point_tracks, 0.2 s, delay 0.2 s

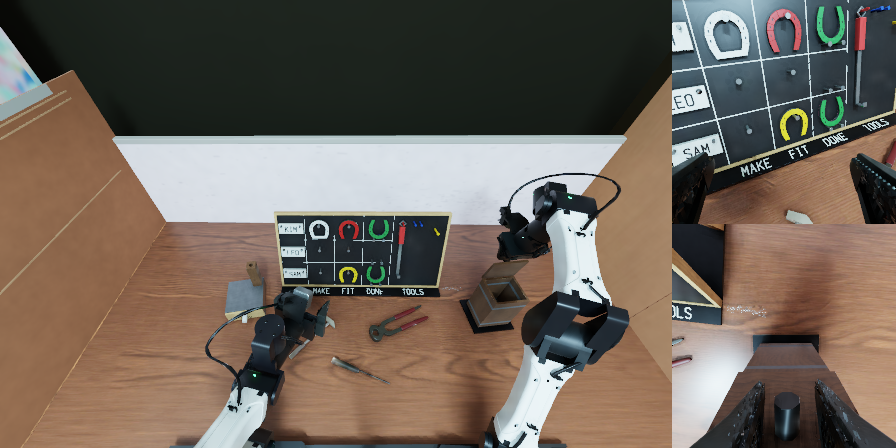R 471 87 765, -1 48 88, 99 -9 6, 31. L -64 194 719, 41 -50 76, 91 28 -30, 81. Camera 849, -2 -70 -72
0: (533.8, 236.3, 0.660)
1: (497.3, 256.4, 0.764)
2: (515.1, 254.7, 0.767)
10: (286.1, 336.0, 0.628)
11: (328.8, 305.8, 0.704)
12: (294.6, 291.6, 0.734)

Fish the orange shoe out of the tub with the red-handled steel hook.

0: (539.8, 234.7, 0.641)
1: (500.5, 253.7, 0.747)
2: (518.8, 252.0, 0.750)
10: (286.1, 336.0, 0.627)
11: (329.2, 305.9, 0.703)
12: (294.5, 291.5, 0.734)
